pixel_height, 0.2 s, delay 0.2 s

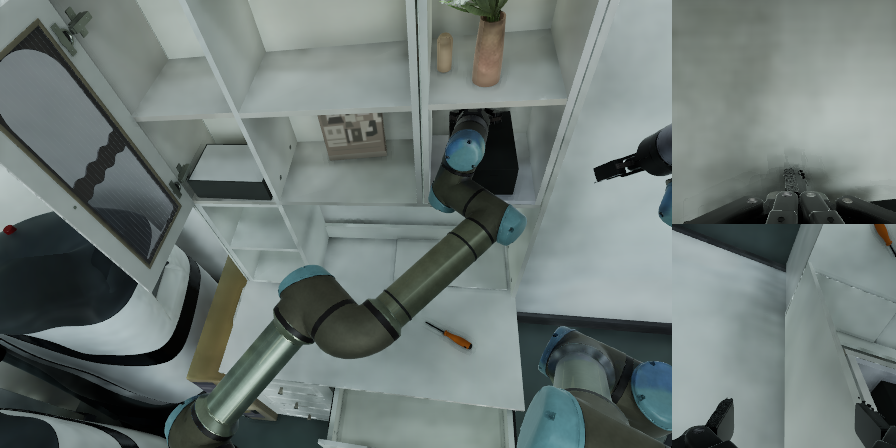R 453 709 586, -7 87 49, -98 1 -17, 87. L 239 752 891, 30 37 88, 95 -6 -30, 0. Camera 1388, -15 79 59, 98 18 0

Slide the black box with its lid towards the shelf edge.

L478109634500500500500
